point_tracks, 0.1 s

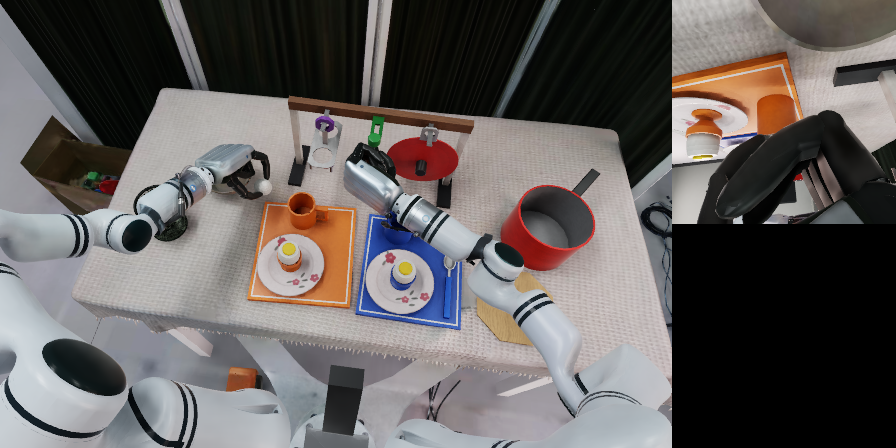R 73 -135 808, 17 -51 84, -98 -20 8, 21, tips -20 102 110, -40 121 135, -37 79 86, -44 88 62, -63 86 55. L -150 -78 879, 68 46 57, 29 -88 38, 33, tips 5 93 116, 25 121 142, 24 83 82, 40 84 70, 57 81 61. Camera 834, 0 -47 -88
0: (367.5, 178.7, 0.707)
1: (385.3, 154.0, 0.807)
2: (364.1, 149.9, 0.810)
3: (-0.020, 0.102, 0.110)
4: (-0.040, 0.121, 0.135)
5: (-0.037, 0.079, 0.086)
6: (-0.044, 0.088, 0.062)
7: (-0.063, 0.086, 0.055)
10: (213.5, 152.9, 0.811)
11: (267.3, 174.9, 0.889)
12: (258.2, 196.9, 0.869)
13: (0.005, 0.093, 0.116)
14: (0.025, 0.121, 0.142)
15: (0.024, 0.083, 0.082)
16: (0.040, 0.084, 0.070)
17: (0.057, 0.081, 0.061)

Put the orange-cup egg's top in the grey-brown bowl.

0: (367.4, 178.7, 0.707)
1: (379.9, 153.0, 0.808)
2: (369.4, 151.0, 0.809)
3: (-0.020, 0.102, 0.111)
4: (-0.040, 0.120, 0.135)
10: (206.4, 147.8, 0.817)
11: (256.3, 174.2, 0.898)
12: (253.7, 182.5, 0.890)
